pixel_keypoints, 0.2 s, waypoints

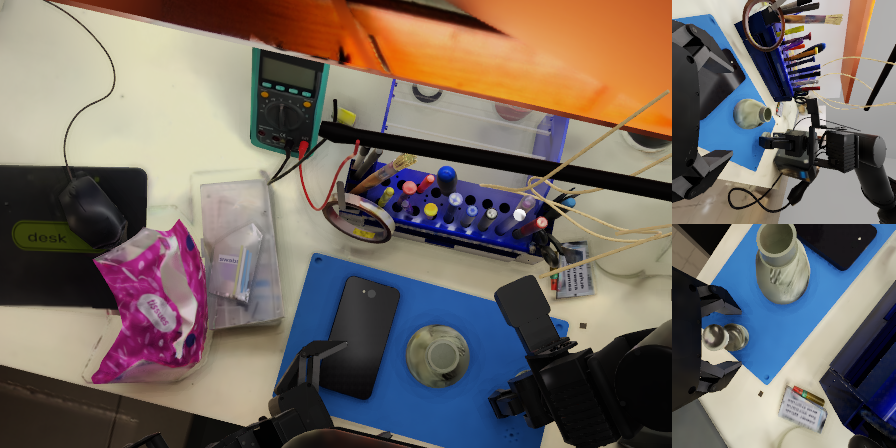R 238 197 1015, 1 15 99, 91 -40 6, 74. L 46 186 973, 85 -37 37, 44 89 -14, 107. Camera 1051, 0 -15 -99

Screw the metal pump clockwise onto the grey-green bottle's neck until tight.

R719750501661765501726721501 L457805505
